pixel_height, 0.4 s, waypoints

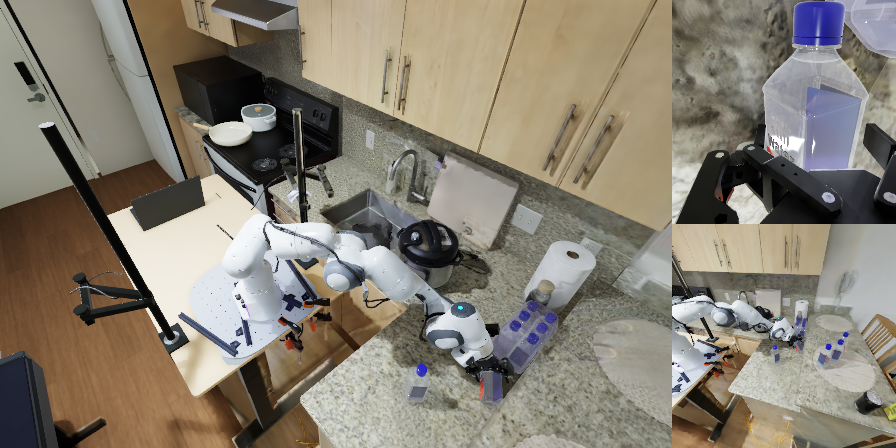R 539 1172 523, 44 87 -23, 82 -49 -28, 88. Camera 1353, 0 66 75, 100 0 0

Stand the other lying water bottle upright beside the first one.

R493380179501499501460
